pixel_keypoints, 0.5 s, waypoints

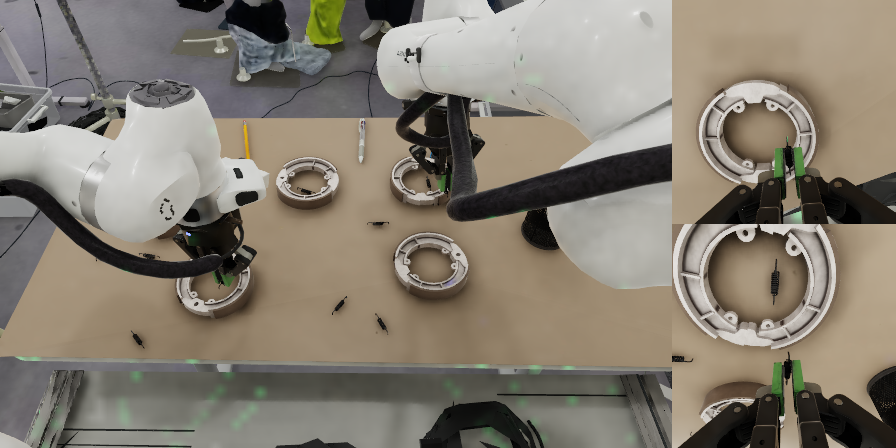R 200 -75 912, 10 78 61, 98 -19 9, 6. L -178 82 793, 2 66 76, 92 28 -27, 6. Camera 705, -2 -66 -75

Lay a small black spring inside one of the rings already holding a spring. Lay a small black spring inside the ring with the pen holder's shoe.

R584338572575425565585424563 L370522549390593544380586542
